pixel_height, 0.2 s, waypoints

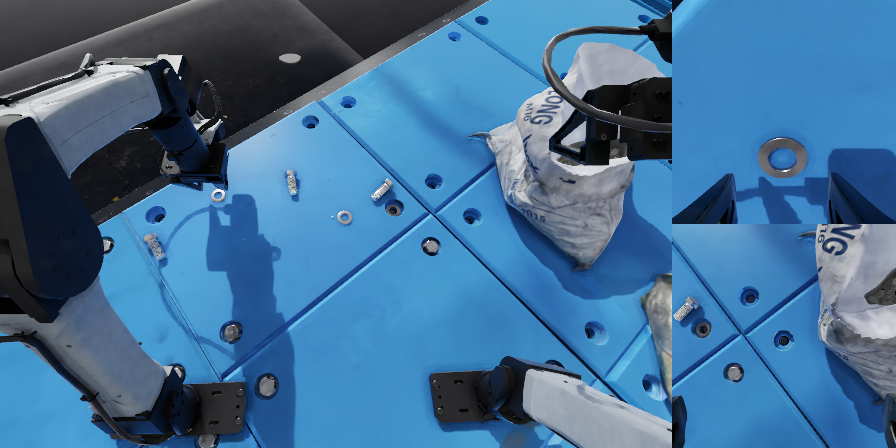R 299 266 217, -3 89 46, 100 2 4, 98. L -237 526 312, 0 100 0, 100 0 0, 47. Camera 566, 2 92 40, 100 -2 0

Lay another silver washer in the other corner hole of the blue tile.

R604141300 L214190024498500500501
